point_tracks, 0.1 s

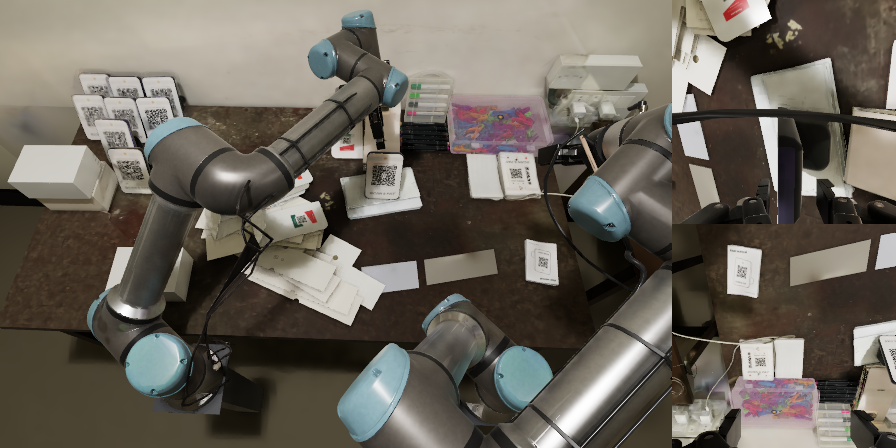R 439 -120 768, 5 -3 100, -100 -3 5, 87. L 121 -225 1102, 24 77 59, 5 -61 79, 41. Camera 1055, -1 -46 -89
0: (605.5, 151.0, 0.648)
1: (596.0, 161.4, 0.765)
2: (537.9, 160.1, 0.771)
10: (372.5, 99.5, 1.031)
11: (380.1, 136.6, 1.126)
12: (380.9, 146.6, 1.078)

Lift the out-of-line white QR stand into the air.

10: (362.0, 95.3, 1.017)
11: (373.8, 132.2, 1.110)
12: (372.4, 142.9, 1.064)
